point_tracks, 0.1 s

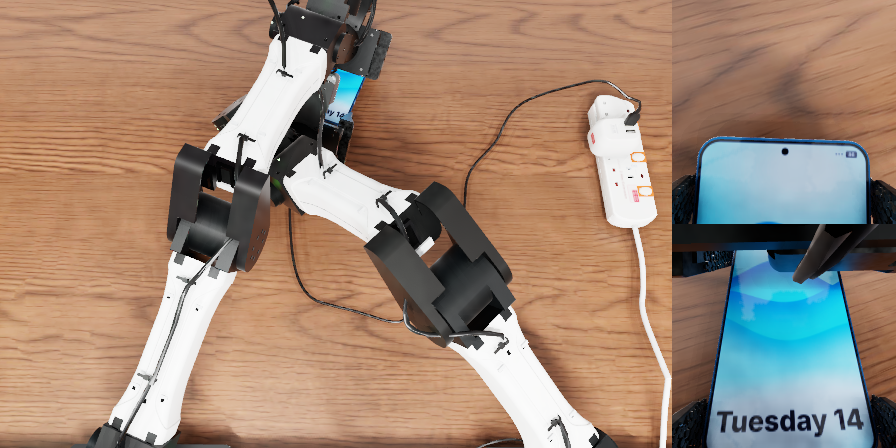R -20 -167 959, 34 -58 75, 93 35 -15, 76. L 24 -272 992, 23 -22 95, 93 35 -14, 76. Camera 889, 0 -34 -94
0: (290.6, 150.8, 0.870)
1: (292.5, 100.5, 0.967)
2: (352.6, 121.2, 0.952)
10: (333.7, 42.2, 0.878)
11: (381.4, 55.5, 0.985)
12: (322.7, 36.0, 0.999)

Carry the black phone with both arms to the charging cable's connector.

0: (294.2, 159.4, 0.898)
1: (296.0, 114.4, 0.999)
2: (352.5, 133.8, 0.984)
10: (335.5, 49.7, 0.896)
11: (380.4, 63.5, 1.004)
12: (324.3, 44.0, 1.017)
